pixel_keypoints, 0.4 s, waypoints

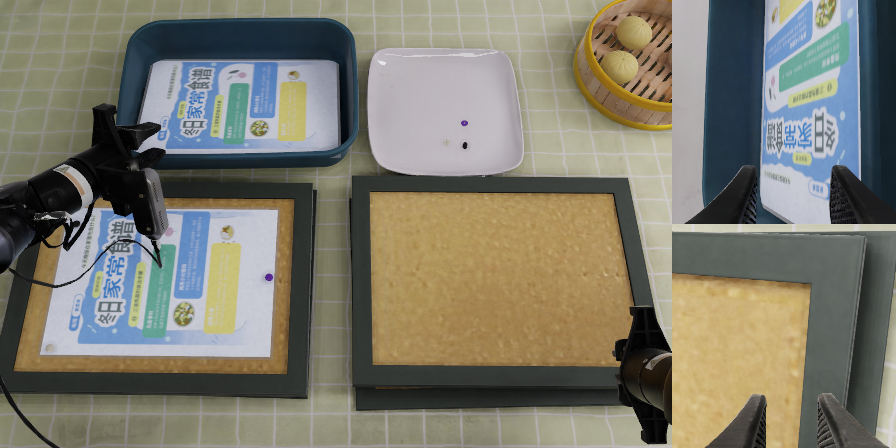R 346 167 776, 10 8 99, 5 99 -8, 20. L -244 -109 867, 45 -46 76, 0 86 52, 29. Camera 866, 0 -41 -91

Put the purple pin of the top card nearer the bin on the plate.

R807636499756610500770651500 L236420491297386498283330496
